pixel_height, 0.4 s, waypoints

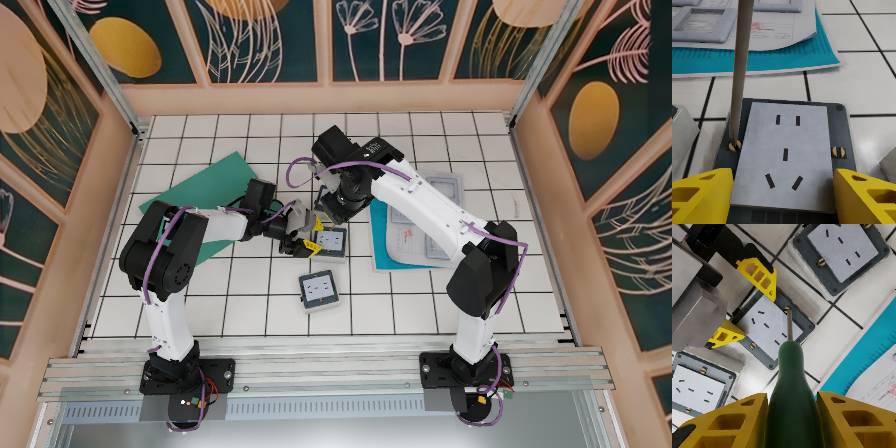R 9 746 449, -18 96 21, 76 0 65, 24. L -49 885 453, 90 44 -4, -4 -1 -100, 51. Camera 933, 0 87 49, 100 0 0

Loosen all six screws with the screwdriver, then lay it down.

R343217175497455493476 L314244028493496509494
